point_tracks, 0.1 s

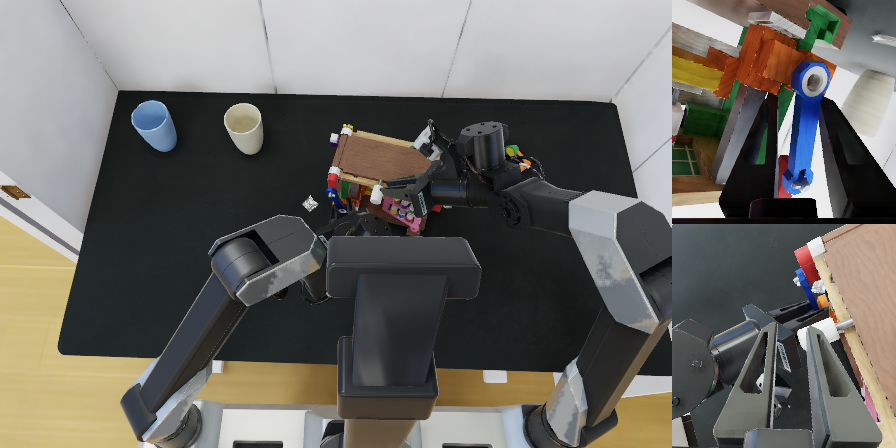R 95 -63 843, -82 -5 58, 50 -58 65, 21. L 13 -36 987, -10 -64 76, -88 41 23, 27. Camera 968, -1 -39 -92
0: (457.8, 188.3, 0.774)
1: (385.8, 193.9, 0.830)
2: (396.0, 181.2, 0.857)
10: (350.0, 246.3, 0.895)
11: (332.4, 210.8, 0.992)
12: (353.1, 201.1, 0.981)

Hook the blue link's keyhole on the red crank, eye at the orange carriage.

0: (457.8, 188.3, 0.774)
1: (385.8, 193.9, 0.830)
2: (396.1, 181.1, 0.857)
10: (350.2, 248.5, 0.892)
11: (332.3, 212.9, 0.988)
12: (353.5, 202.9, 0.977)
